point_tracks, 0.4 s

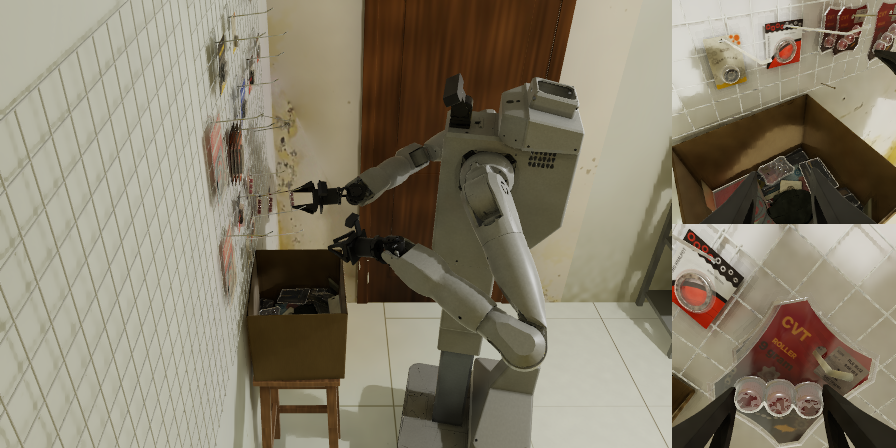R -139 -86 2106, -99 8 -12, -11 -96 27, 54. L -6 64 1869, -84 -4 55, 50 -48 72, 32. Base. Camera 2355, 0 -83 -56
0: (330.0, 196.4, 2.120)
1: (296.3, 209.2, 2.096)
2: (294.3, 188.8, 2.116)
10: (368.2, 247.6, 1.803)
11: (338.3, 240.9, 1.887)
12: (329.7, 249.6, 1.850)
base: (0.000, 0.000, 0.000)

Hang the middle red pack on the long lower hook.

0: (323.9, 201.1, 2.121)
1: (289.3, 210.9, 2.099)
2: (288.8, 192.2, 2.118)
10: (368.2, 247.6, 1.803)
11: (338.3, 240.9, 1.887)
12: (329.8, 249.6, 1.850)
base: (0.000, 0.000, 0.001)
